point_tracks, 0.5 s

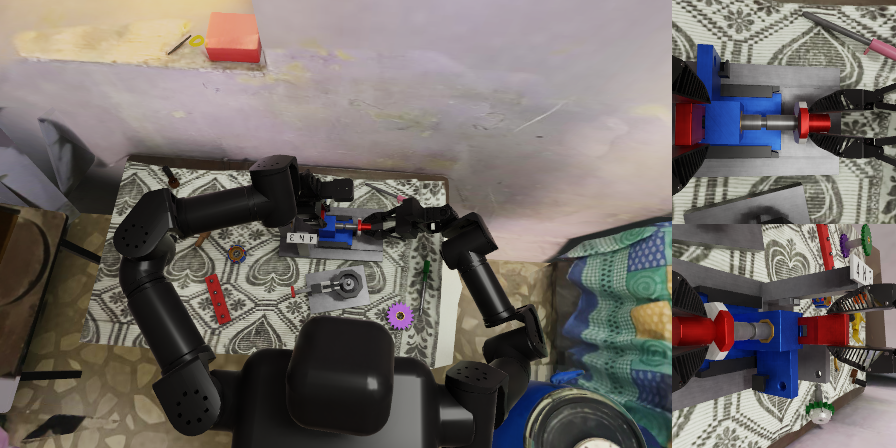R 90 10 1220, -87 12 48, 5 -95 32, 22. L -38 -19 1151, 25 31 92, -5 95 -31, 32. Camera 1243, 1 -32 -95
0: (407.4, 222.5, 1.162)
1: (367.4, 234.6, 1.213)
2: (367.8, 220.7, 1.226)
10: (308.3, 200.6, 1.041)
11: (321.5, 226.0, 1.143)
12: (322.7, 207.9, 1.159)

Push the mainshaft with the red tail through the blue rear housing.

0: (396.3, 221.9, 1.161)
1: (356.8, 230.4, 1.216)
2: (357.0, 223.7, 1.222)
10: (308.3, 200.7, 1.041)
11: (321.8, 220.4, 1.148)
12: (322.2, 213.4, 1.155)
